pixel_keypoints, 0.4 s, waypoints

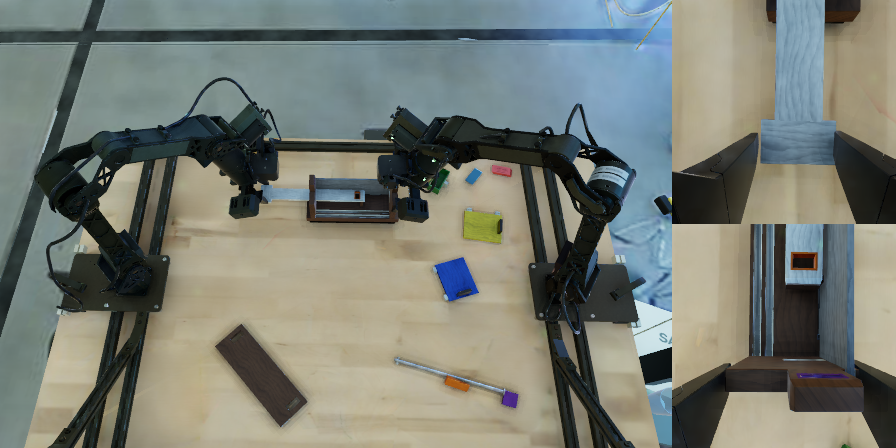R 133 -68 1055, -33 37 87, 0 -92 39, 71. L -166 -73 1085, 34 40 85, -2 91 -41, 44. Camera 1023, 0 -42 -91

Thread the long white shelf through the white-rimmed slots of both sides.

R586416500561477503559431497 L417414499443468501445439496
